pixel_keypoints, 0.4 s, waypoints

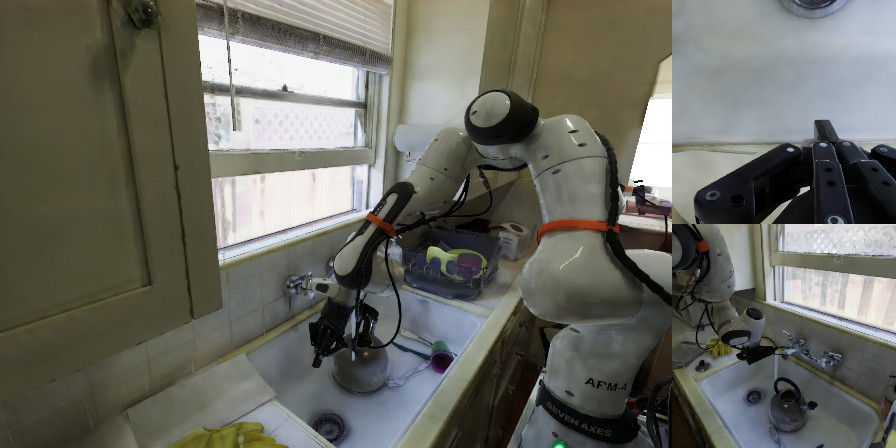R -47 349 819, -36 93 -2, 69 25 -68, 0. Camera 614, 1 -96 -28

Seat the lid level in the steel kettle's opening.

R524691328496776264507784254
